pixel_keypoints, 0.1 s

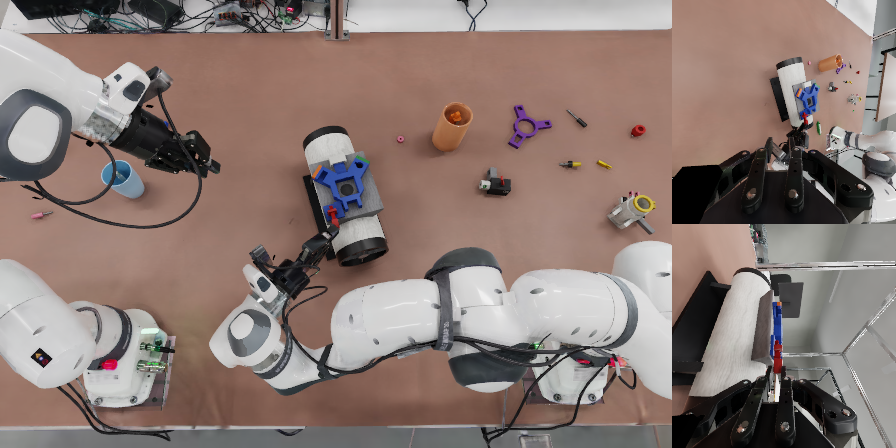R -7 19 906, 65 -71 26, -1 -35 -94, 15. L -241 -103 751, 53 29 79, 84 -20 -50, 27. Camera 1038, 0 -35 -94

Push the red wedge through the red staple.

R459563503494507497495502512 L315374500382412498363424502
